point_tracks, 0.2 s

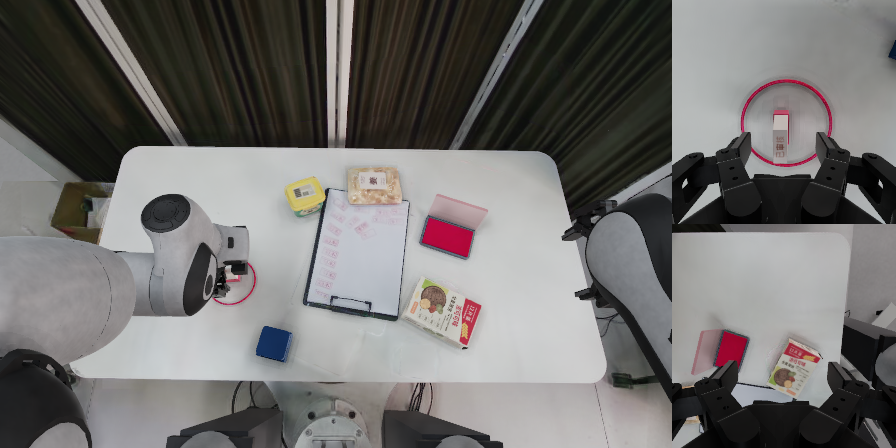R 376 64 592, -2 38 93, -1 93 -38, 85. L -249 110 847, -1 39 92, 8 92 -39, 61. Camera 886, 1 -39 -92
0: (633.6, 239.1, 0.480)
1: (568.5, 233.8, 0.611)
2: (584.0, 298.7, 0.572)
10: (209.0, 256.5, 0.736)
11: (224.3, 290.9, 0.831)
12: (225.6, 255.6, 0.863)

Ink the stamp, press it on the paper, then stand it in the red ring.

10: (197.9, 246.7, 0.672)
11: (215.6, 290.9, 0.762)
12: (217.8, 242.1, 0.803)
